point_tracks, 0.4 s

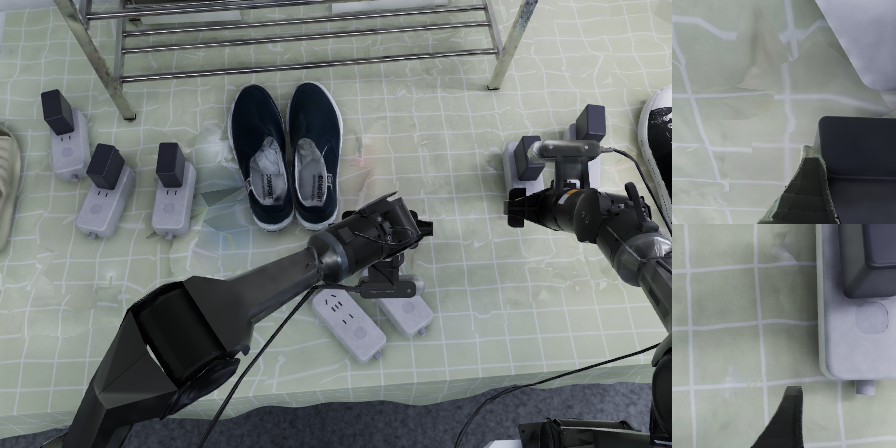R 301 -28 862, 0 -8 100, 100 1 0, 73. L 62 12 873, 1 3 100, -100 2 1, 56. Camera 854, 0 -39 -92
0: (572.0, 209.7, 0.743)
1: (507.9, 205.0, 0.862)
2: (570.9, 205.5, 0.862)
10: (383.0, 230.0, 0.754)
11: (352.2, 232.2, 0.874)
12: (402.9, 231.2, 0.873)

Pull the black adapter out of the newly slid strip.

0: (572.0, 209.8, 0.743)
1: (507.7, 205.0, 0.862)
2: (571.1, 205.5, 0.862)
10: (383.4, 236.2, 0.767)
11: (354.2, 238.2, 0.887)
12: (400.0, 237.4, 0.887)
